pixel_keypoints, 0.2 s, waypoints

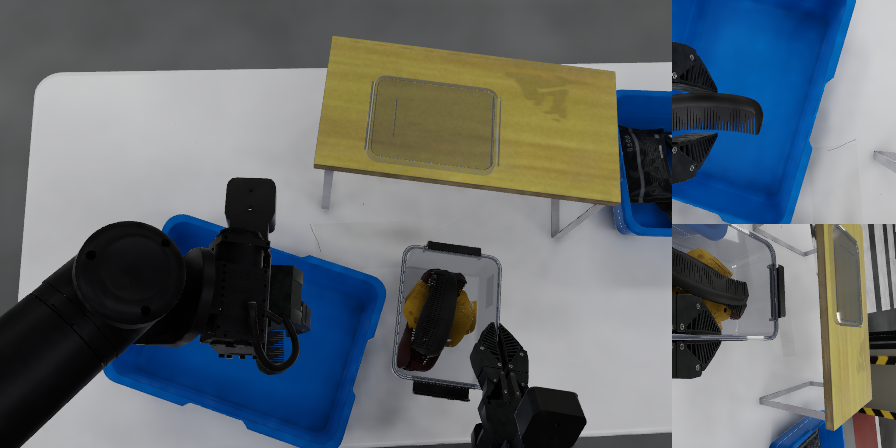R 199 143 745, 6 -58 81, 99 15 4, 4. L -81 123 730, -4 34 94, 100 4 3, 39. Camera 869, 4 -33 -94

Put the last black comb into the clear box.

R674789500650667500665670500 L473604455493638462453634463
